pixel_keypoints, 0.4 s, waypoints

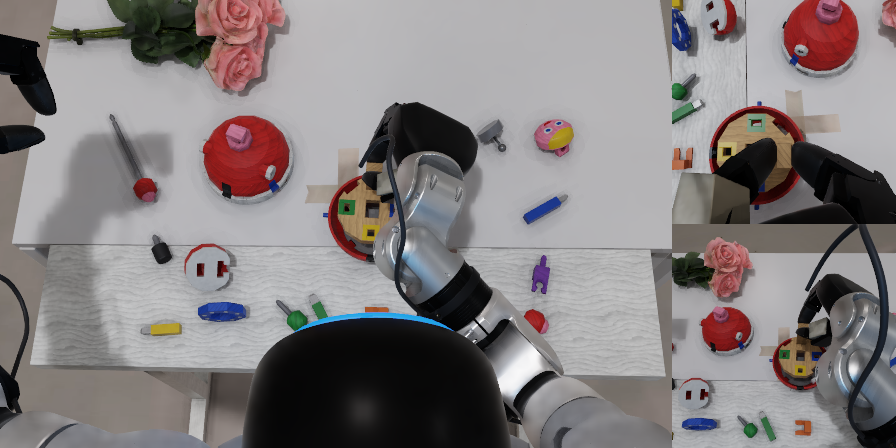R 42 -57 802, -47 26 84, 8 -94 34, 9, tips -7 70 124, -11 86 121, -48 36 55. L -243 -84 622, 65 30 70, 35 -94 7, 12, tips 16 76 122, 16 93 127, 51 47 52. Camera 845, -6 -35 -93

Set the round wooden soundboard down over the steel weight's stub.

R604359501540434504541408500i500500500 L098247501213315500196377500t500500500i500499500
